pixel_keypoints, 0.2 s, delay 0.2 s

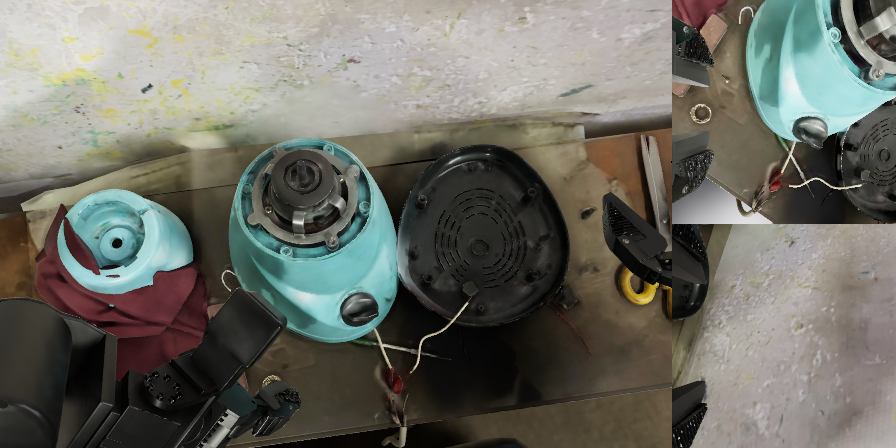R 326 -58 674, -45 -72 53, 88 -45 14, 82. L -80 162 683, 29 2 96, 74 63 -24, 42. Camera 806, 0 -35 -94

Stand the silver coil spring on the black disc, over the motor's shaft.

L371786524443774520401713521
